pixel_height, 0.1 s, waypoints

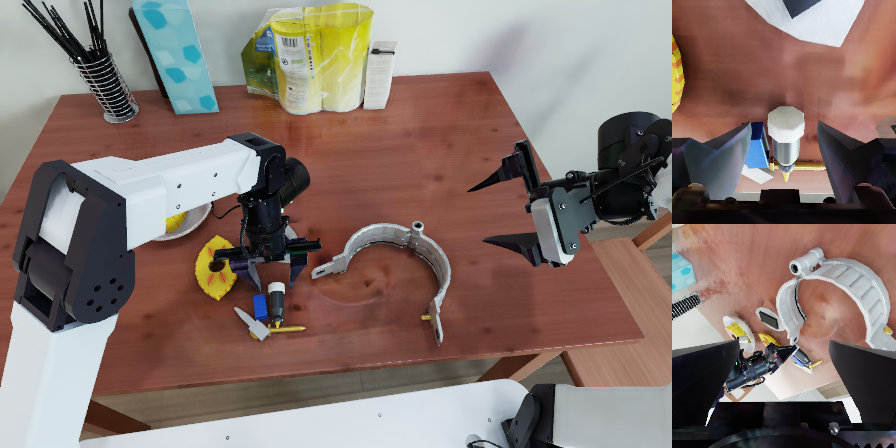R 212 431 337, -66 67 34, 34 67 -66, 74. L -106 594 310, 2 96 -29, 99 1 11, 51. Camera 623, 0 80 60, 100 0 0

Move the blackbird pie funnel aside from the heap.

R484214191501501500501 L275288019500500499496
